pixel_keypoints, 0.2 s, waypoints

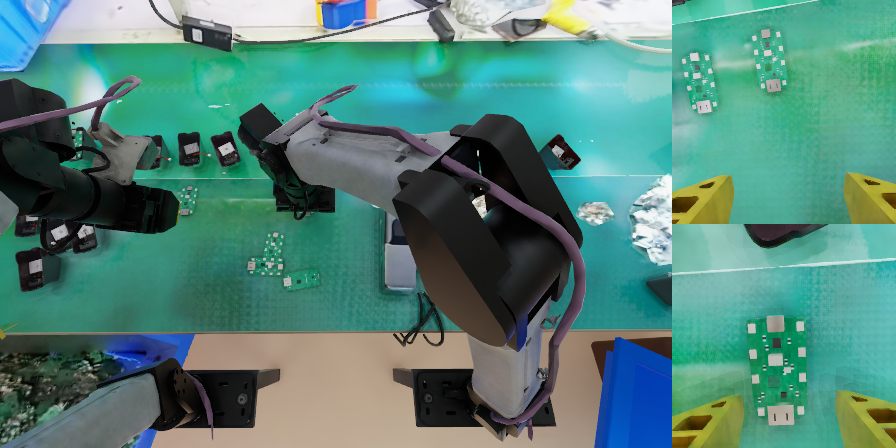R -54 -42 603, 0 18 98, 100 0 0, 49. L -292 -20 483, 2 8 100, 99 11 -3, 57. Camera 561, 0 -40 -92

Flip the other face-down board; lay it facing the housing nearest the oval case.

R492421378472454404514455404 L308499515383537493346501520
